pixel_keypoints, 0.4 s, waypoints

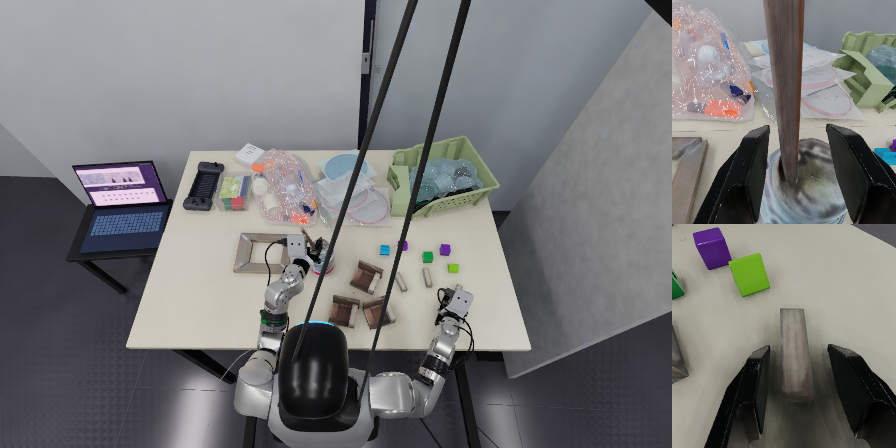R 374 224 1068, 44 -43 78, 87 41 -27, 41. L -65 45 1013, 27 -63 73, 94 3 -33, 38. Camera 1034, -1 -55 -84

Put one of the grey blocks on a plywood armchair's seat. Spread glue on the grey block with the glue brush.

R612645500616605495623609506 L463565504480522510473521497
